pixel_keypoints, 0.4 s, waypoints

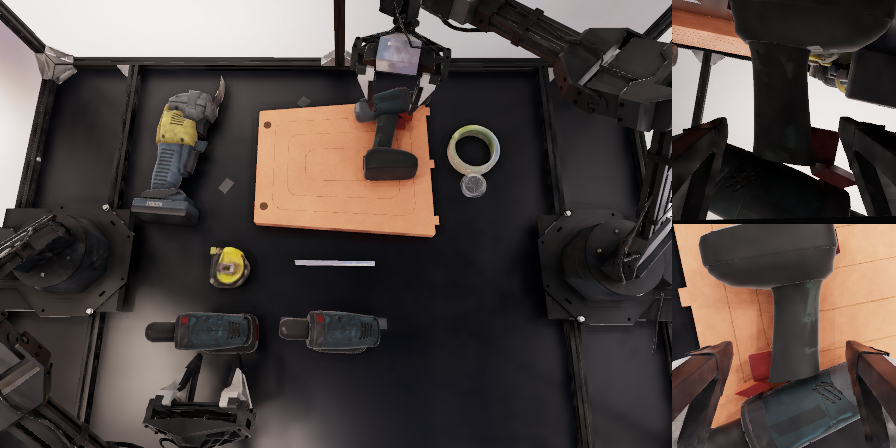R 94 -199 760, -5 69 72, -98 -16 9, 60. L -183 214 695, 9 -75 65, -98 5 20, 60. Camera 819, -1 -27 -96

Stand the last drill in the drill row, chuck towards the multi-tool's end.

R566213490579325491529314489 L355853475354726481406728480
